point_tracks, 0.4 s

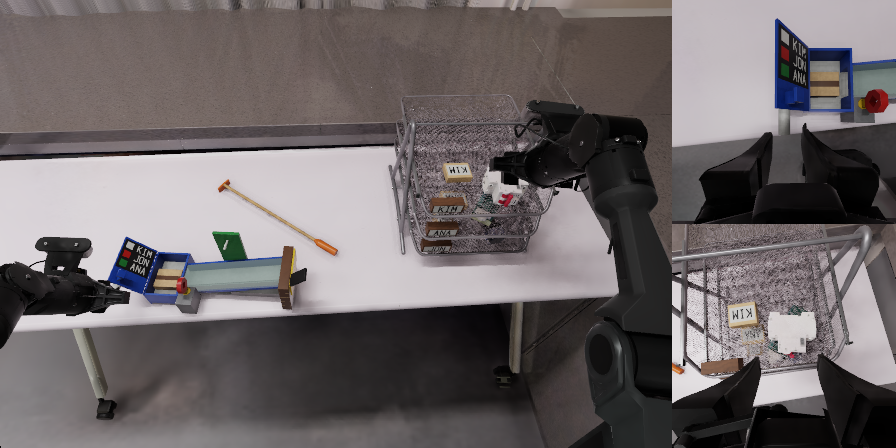R 330 -85 690, 3 6 100, 100 7 -4, 59. L -421 129 710, -2 20 98, 100 5 0, 30. Camera 773, 1 -58 -82
0: (560.5, 160.6, 0.570)
1: (500.9, 174.1, 0.692)
2: (546.4, 177.2, 0.689)
10: (58.0, 294.1, 0.592)
11: (117.1, 296.2, 0.710)
12: (89.2, 294.7, 0.710)

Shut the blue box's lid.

0: (560.4, 160.6, 0.571)
1: (500.6, 174.1, 0.692)
2: (546.7, 177.2, 0.689)
10: (72.8, 293.0, 0.626)
11: (126.8, 295.1, 0.743)
12: (100.5, 293.8, 0.743)
